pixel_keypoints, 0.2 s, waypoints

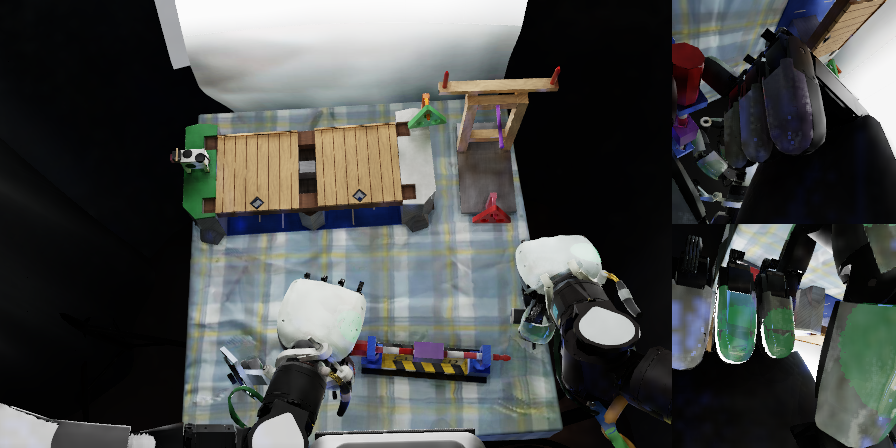R 250 119 865, -46 43 78, -18 81 -56, 17, tips 51 97 65, 57 57 70, 29 84 -6, 46 77 -14, 60 74 -27. L 11 156 840, 47 37 80, 14 -93 35, 17, tips 25 -92 77, 28 -52 82, 19 -76 9, 36 -75 -1, 51 -74 -12. Camera 924, -6 -36 -93

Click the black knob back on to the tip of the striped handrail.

R770590491698643478698662486t500500500 L460648500510672496508696504t500500500i500500500
